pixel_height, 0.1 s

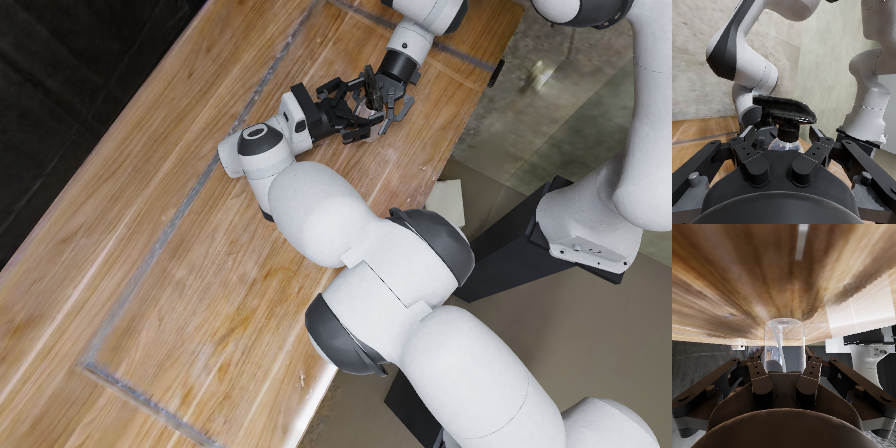R 74 887 488, -46 38 -80, 87 0 -50, 56. L 74 810 500, 90 1 43, 43 -10 -90, 85. Camera 940, 0 96 27, 100 0 0

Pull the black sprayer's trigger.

R369123053500500500460 L371096132501497500500
